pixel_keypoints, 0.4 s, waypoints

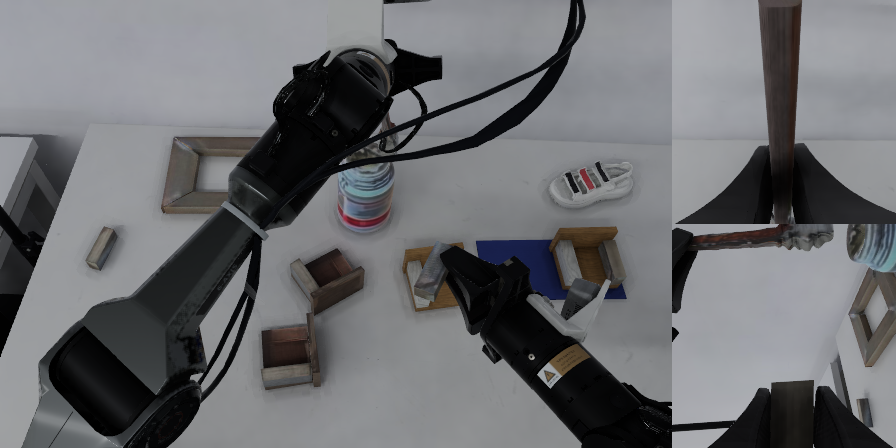R 119 43 595, -53 -61 59, 9 65 75, 16. L 44 -173 646, 20 -38 90, 98 -1 -21, 7. Camera 762, 0 -56 -83

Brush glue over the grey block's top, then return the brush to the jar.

R669625597594551647604562617 L527284529542242522524239515
